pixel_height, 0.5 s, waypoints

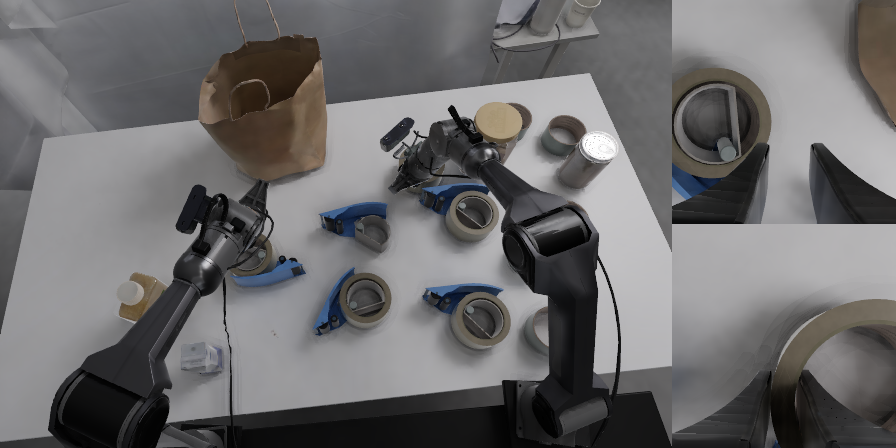R 110 830 489, -23 95 21, 73 3 68, 14. L -204 718 335, -16 89 43, 43 -33 84, 21. Camera 871, -5 91 42, 100 6 0

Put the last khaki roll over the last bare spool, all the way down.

R408171056505500502486 L248223153500500500499
